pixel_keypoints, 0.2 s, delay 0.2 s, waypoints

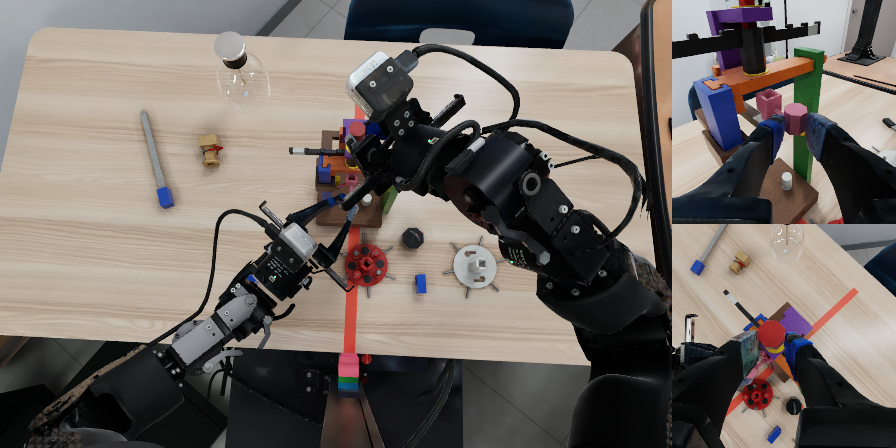R 26 -101 489, -49 -34 80, 73 -67 16, 17. L 16 -28 587, 69 -71 11, 72 68 -10, 16. Camera 762, 0 -22 -98

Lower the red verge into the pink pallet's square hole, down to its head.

R592405503517376503530360498 L450557504517470504507455502
